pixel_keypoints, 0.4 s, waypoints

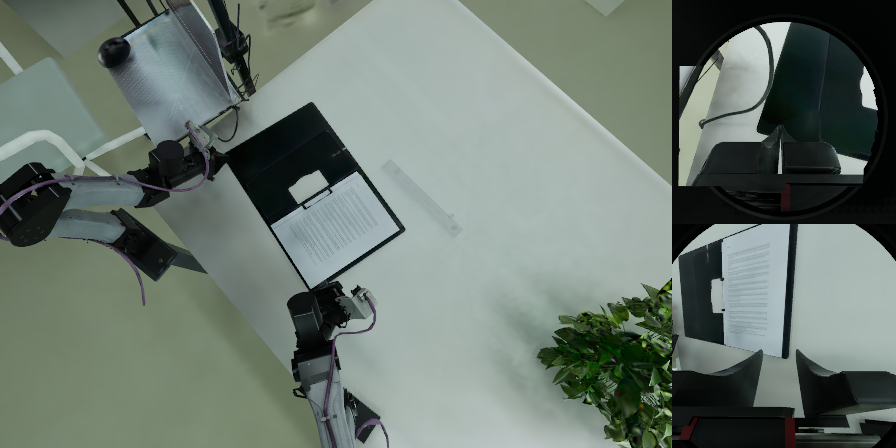R -13 166 886, 35 -48 81, 56 80 23, 49. L -314 -191 1027, 63 -52 58, 74 64 -22, 0. Camera 1015, 0 -22 -98

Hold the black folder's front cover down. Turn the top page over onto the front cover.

R469646547485582537497609537 L357430501394405502389399502
